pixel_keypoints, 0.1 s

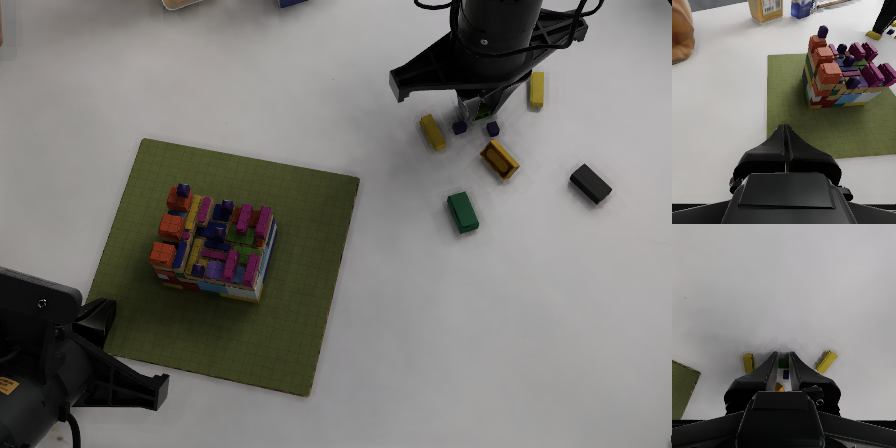R 124 -107 780, 3 42 91, 94 -33 12, 14. L -184 72 710, 23 -38 90, 96 26 -14, 0. Camera 688, -2 -40 -92

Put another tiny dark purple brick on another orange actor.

R662183501628316503658301502 L188763503281651505258641505
